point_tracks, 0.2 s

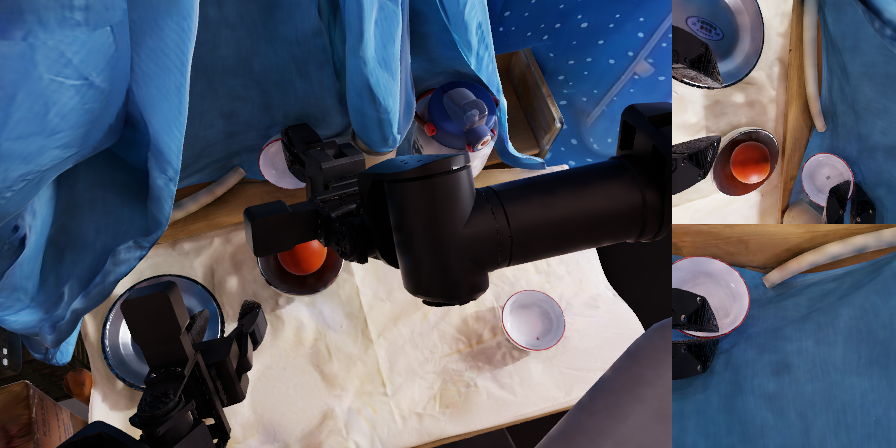R -64 -114 823, -46 -48 75, 0 -84 -54, 5. L -136 108 776, 1 -36 93, 97 -23 -10, 49. Camera 880, 0 -39 -92
0: (328.2, 176.3, 0.733)
1: (287.9, 146.3, 0.830)
2: (287.1, 129.3, 0.816)
10: (207.4, 366.1, 0.664)
11: (252.9, 304.7, 0.773)
12: (200.3, 316.8, 0.780)

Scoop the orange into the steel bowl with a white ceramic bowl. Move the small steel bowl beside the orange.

0: (328.6, 164.1, 0.702)
1: (286.3, 133.0, 0.797)
2: (285.7, 118.4, 0.786)
10: (207.3, 366.1, 0.664)
11: (253.3, 304.7, 0.773)
12: (199.9, 317.0, 0.780)
